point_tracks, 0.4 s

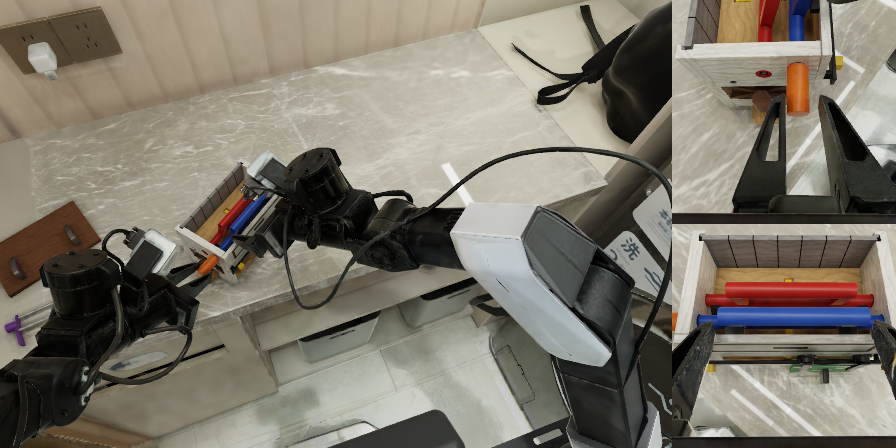R -113 -16 650, -72 -11 68, 53 -73 44, 98. L -196 71 626, 41 -32 85, 85 48 -23, 23. Camera 675, 0 -52 -85
0: (315.4, 221.9, 0.568)
1: (234.3, 243.3, 0.624)
2: (282.6, 185.5, 0.676)
10: (129.2, 315.7, 0.524)
11: (209.5, 281.3, 0.621)
12: (186.1, 266.1, 0.631)

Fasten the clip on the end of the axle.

0: (336.3, 223.6, 0.558)
1: (257.6, 234.9, 0.617)
2: (281.7, 189.2, 0.642)
10: (117.7, 330.4, 0.498)
11: (199.2, 288.2, 0.600)
12: (168.5, 277.2, 0.611)
